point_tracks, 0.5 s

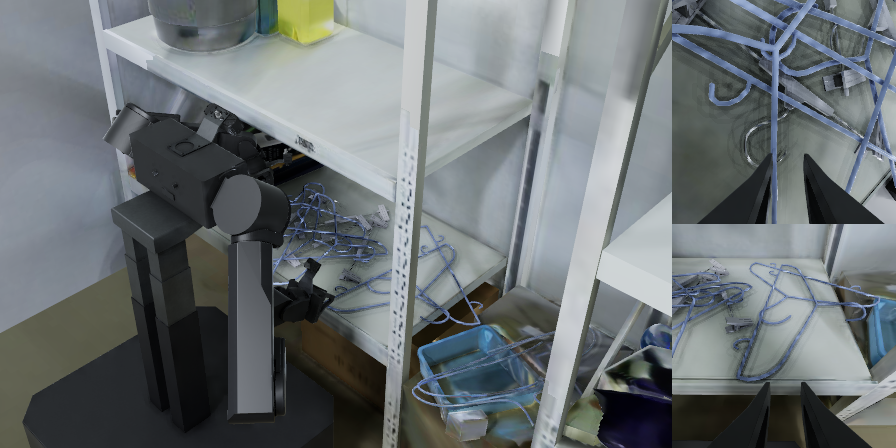R -22 170 1965, 64 -5 77, 72 41 -56, 23. L -186 -75 2381, 37 86 34, 7 34 -94, 24. Camera 1410, 0 -81 -59
0: (292.2, 302.8, 1.872)
1: (320.3, 292.3, 1.977)
2: (333.3, 300.7, 1.953)
10: (253.6, 160.2, 2.340)
11: (270.6, 200.2, 2.360)
12: (270.7, 195.4, 2.401)

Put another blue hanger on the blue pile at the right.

0: (292.2, 302.9, 1.872)
1: (320.1, 292.2, 1.977)
2: (333.4, 300.8, 1.952)
10: (253.2, 158.9, 2.344)
11: (270.4, 198.7, 2.366)
12: (270.4, 193.7, 2.407)
